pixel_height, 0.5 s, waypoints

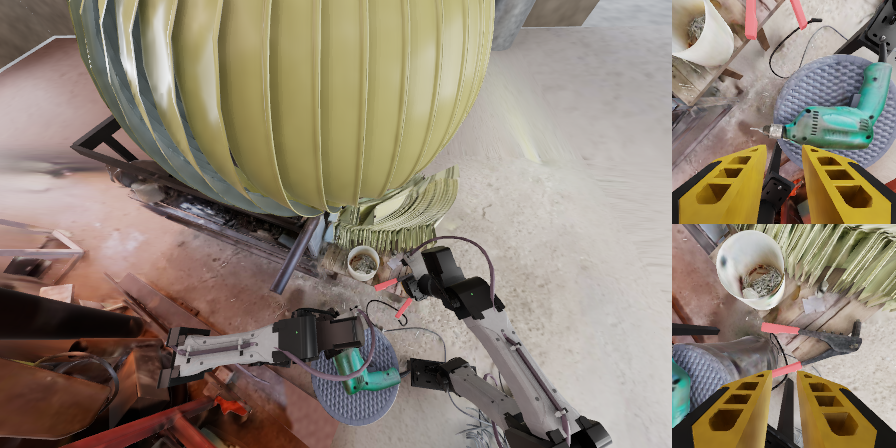R 195 692 174, -25 91 34, 89 7 46, 20. L -26 684 40, 26 95 16, 42 3 -91, 30. Camera 887, -5 87 49, 100 6 0

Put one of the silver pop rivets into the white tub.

R364275166518509496499 L303356221496495497501
